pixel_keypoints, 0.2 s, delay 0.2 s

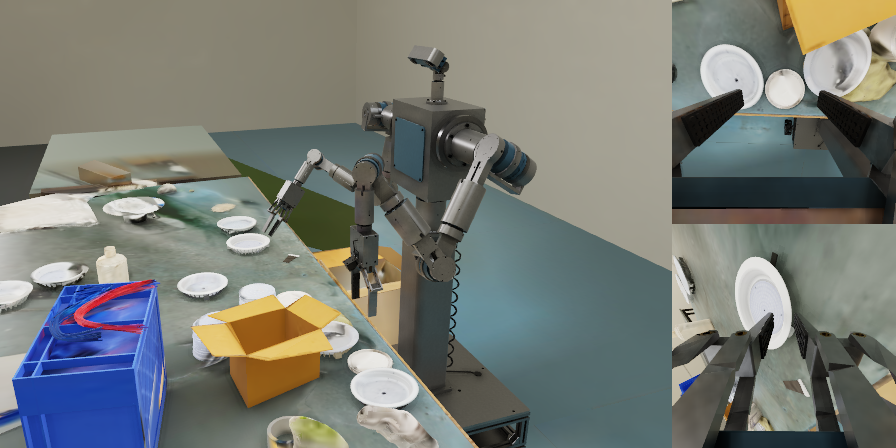R -271 27 2415, -52 85 -9, 64 45 62, 27. L 71 215 1540, 1 94 34, -37 -32 87, 92. Camera 908, 0 -94 -34

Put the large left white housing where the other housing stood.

R449464498428497496439508500 L528561500519611500537640500
